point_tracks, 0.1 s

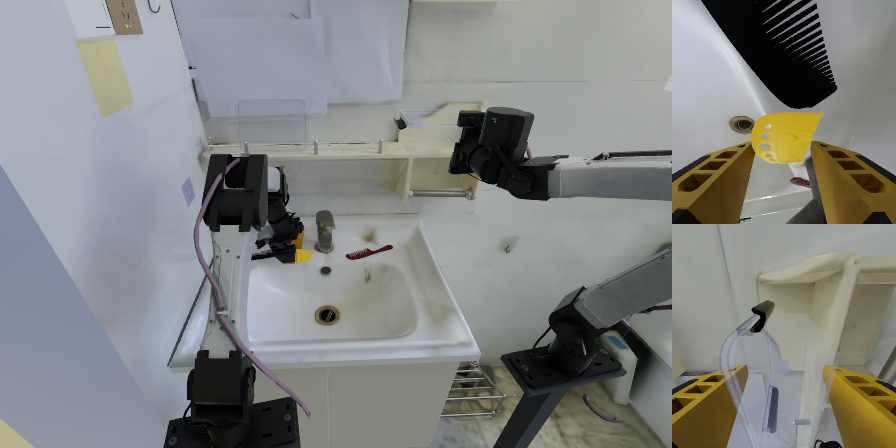R 285 -198 733, 0 -53 85, 1 85 53, 74. L -116 83 911, 27 76 59, 15 -63 76, 55. Camera 577, 0 -84 -54
0: (480.4, 156.1, 0.631)
1: (464.5, 116.7, 0.708)
2: (456.3, 157.3, 0.758)
10: (279.6, 220.5, 0.841)
11: (298.5, 244.0, 0.940)
12: (292.0, 262.5, 0.883)

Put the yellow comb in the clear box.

0: (482.3, 155.8, 0.623)
1: (466.4, 117.2, 0.700)
2: (458.3, 155.3, 0.747)
10: (279.4, 219.8, 0.841)
11: (298.3, 243.7, 0.937)
12: (292.5, 260.6, 0.886)
